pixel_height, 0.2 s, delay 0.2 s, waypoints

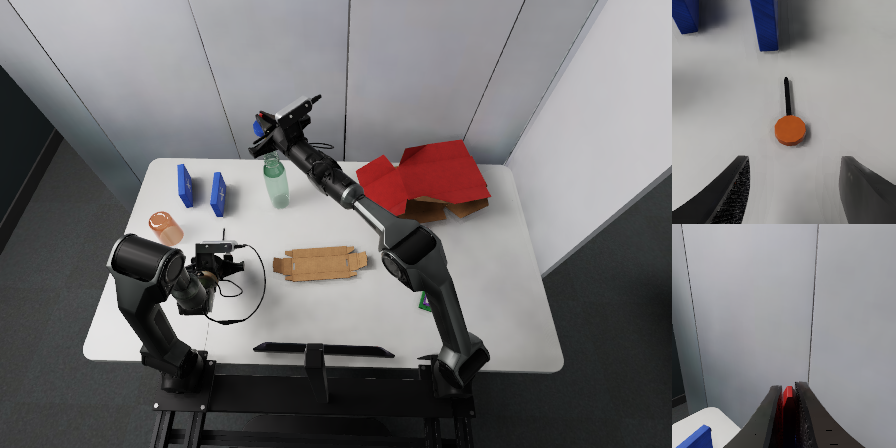R -173 627 667, -67 -2 74, 74 -1 67, 5. L -324 929 457, -8 59 80, 100 0 9, 48. Camera 978, 0 86 51, 100 0 0

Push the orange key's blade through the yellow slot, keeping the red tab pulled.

R262118352500500501495 L218255048500500500501
